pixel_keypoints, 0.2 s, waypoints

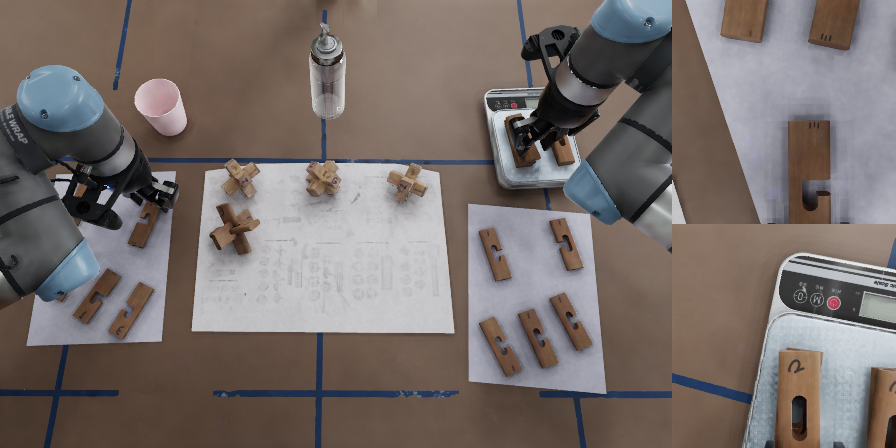R 330 -131 835, -1 35 94, 97 -22 9, 42. L -313 -37 852, -1 34 94, -96 -27 9, 46. Camera 809, 1 -34 -94

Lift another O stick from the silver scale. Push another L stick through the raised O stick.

R723326508677391508708381507 L291424506301463505334476505
